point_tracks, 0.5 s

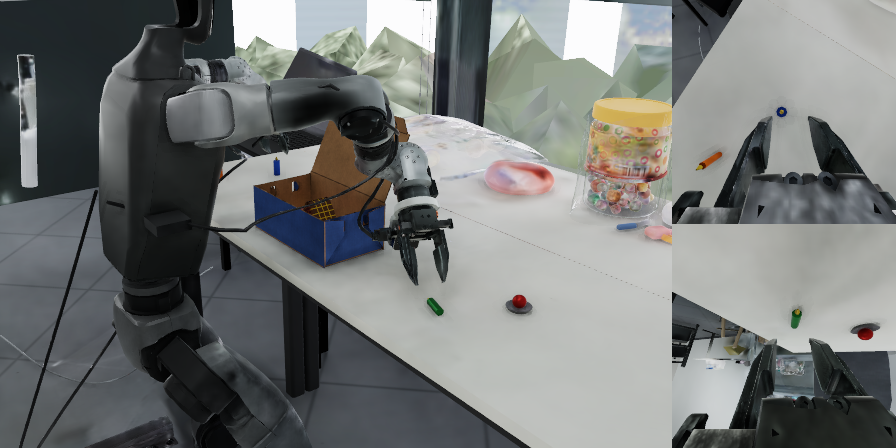R 132 74 978, 15 94 -32, 97 -7 25, 36. L -131 -165 1531, 23 62 75, 91 13 -39, 39. Camera 479, -1 -93 -37
0: (413.4, 198.1, 1.016)
1: (410.5, 277.9, 0.971)
2: (447.0, 274.6, 0.985)
10: (260.4, 109.0, 1.441)
11: (288.8, 150.7, 1.520)
12: (265.5, 148.3, 1.543)

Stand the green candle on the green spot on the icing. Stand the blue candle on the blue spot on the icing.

0: (415.8, 197.7, 1.015)
1: (415.3, 277.3, 0.968)
2: (451.6, 273.2, 0.982)
10: (260.0, 108.4, 1.441)
11: (287.7, 150.1, 1.521)
12: (264.6, 147.1, 1.543)
